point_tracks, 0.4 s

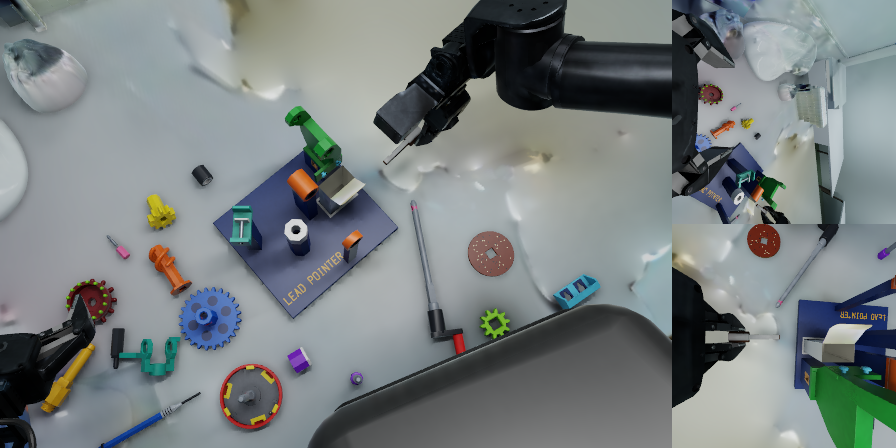R 133 -151 898, -15 35 93, -69 -71 16, 18. L -339 84 622, -9 -64 77, 99 -10 4, 107. Camera 907, 0 -25 -97
0: (441.7, 89.0, 0.787)
1: (426.1, 139.3, 0.895)
2: (409.6, 123.5, 0.901)
10: (-5.5, 390.8, 0.530)
11: (92.1, 292.9, 0.624)
12: (-21.7, 304.2, 0.620)

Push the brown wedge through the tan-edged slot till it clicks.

0: (410.6, 75.8, 0.786)
1: (394.6, 123.9, 0.896)
2: (386.1, 115.5, 0.899)
